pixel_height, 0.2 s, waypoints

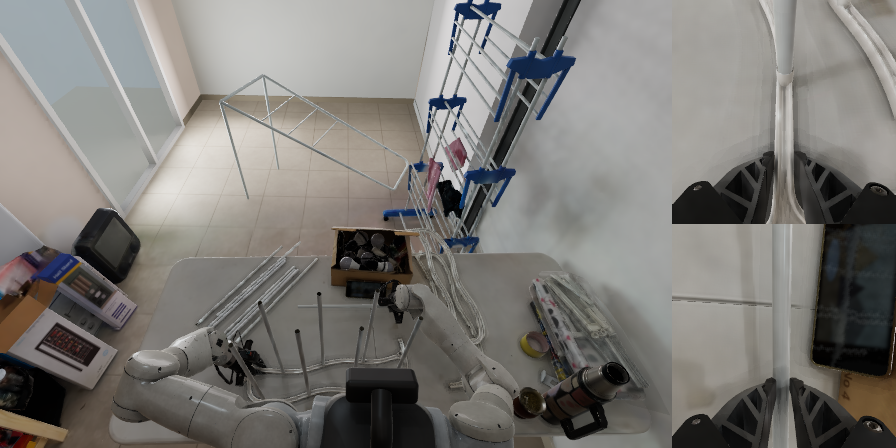R 227 1133 607, -15 92 35, -2 -36 93, 11. L -254 1183 382, 53 85 -3, -6 0 -100, 14. Camera 1196, 1 74 68, 100 -1 0

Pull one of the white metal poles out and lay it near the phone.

R389305037499498485489 L262370013500500500486
